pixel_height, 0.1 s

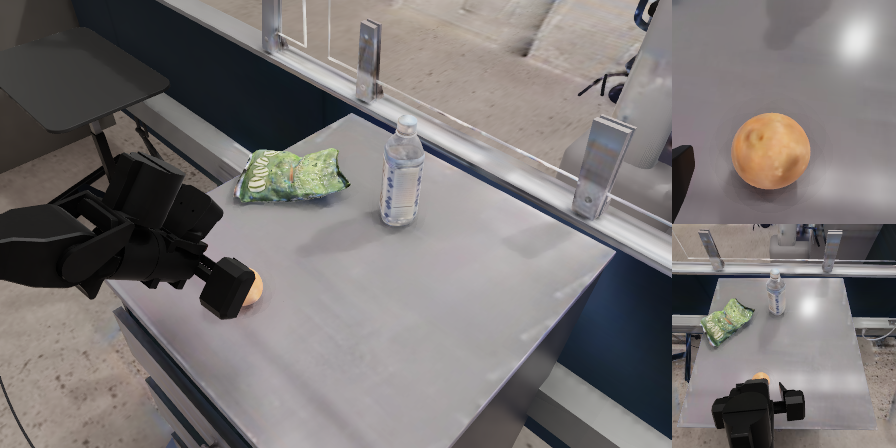R -147 526 478, 44 70 56, 78 1 -63, 86. Camera 649, 0 69 72, 100 0 0

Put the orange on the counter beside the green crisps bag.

R224279084499498501500
